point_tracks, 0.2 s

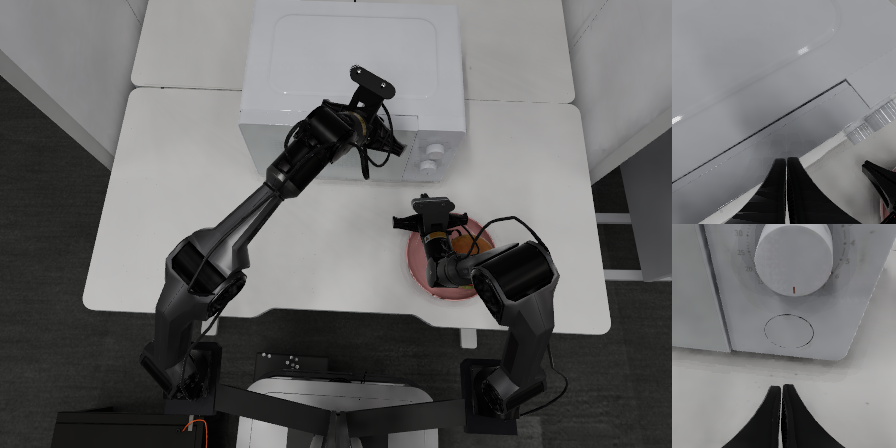R 205 -56 1017, -3 -67 74, 100 -5 0, 0. L 72 -185 808, 36 -27 89, 83 54 -17, 0. Camera 1000, -1 -31 -95
0: (434.4, 235.7, 0.928)
1: (419.9, 200.1, 1.017)
2: (428.5, 199.6, 1.017)
10: (353.6, 128.8, 0.701)
11: (379.3, 126.8, 0.806)
12: (370.2, 121.4, 0.810)

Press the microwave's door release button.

0: (433.8, 234.1, 0.928)
1: (419.3, 198.0, 1.015)
2: (427.9, 197.6, 1.015)
10: (355.8, 128.5, 0.700)
11: (381.5, 126.0, 0.805)
12: (372.4, 120.6, 0.808)
